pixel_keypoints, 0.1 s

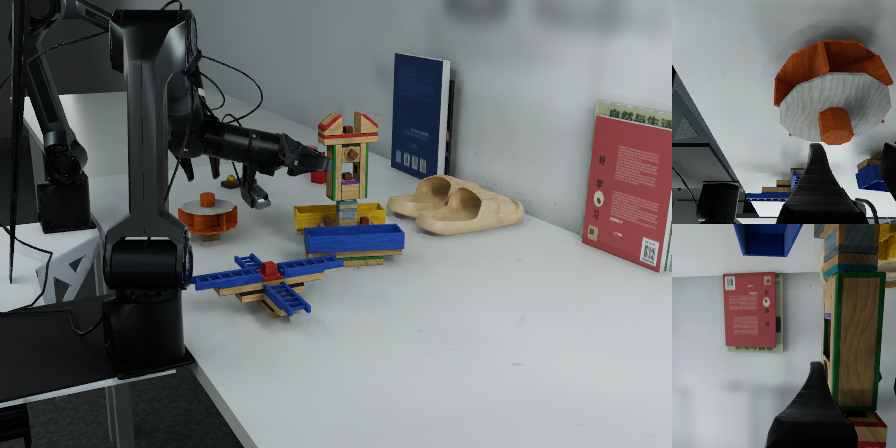R -29 -104 1268, 91 15 40, -34 -29 89, 47. L -239 -91 1375, 20 97 -16, 90 -12 42, 40. Camera 451, 1 -95 -30

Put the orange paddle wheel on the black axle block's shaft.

R423391504497419505481405508 L356330500383422499352427501
